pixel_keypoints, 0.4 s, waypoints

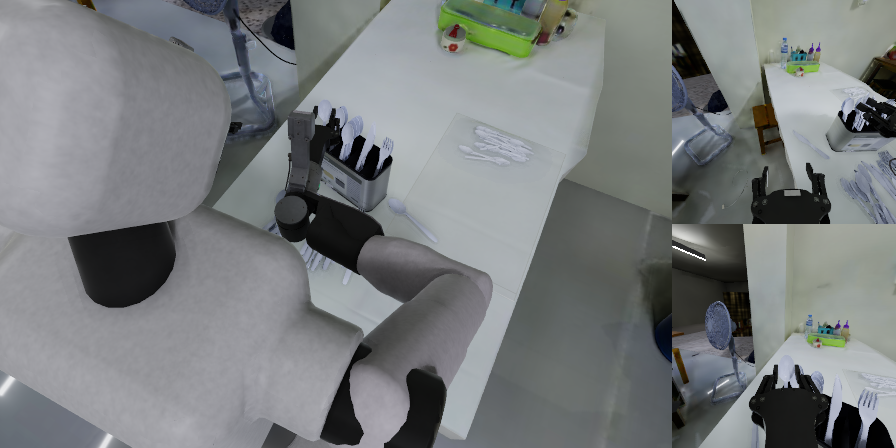R -25 -231 893, 21 -86 47, 98 18 -10, 30. L -251 -239 959, 55 -20 81, 75 55 -37, 70. Camera 839, 0 -52 -85

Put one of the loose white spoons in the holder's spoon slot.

R475417523484349520493351524
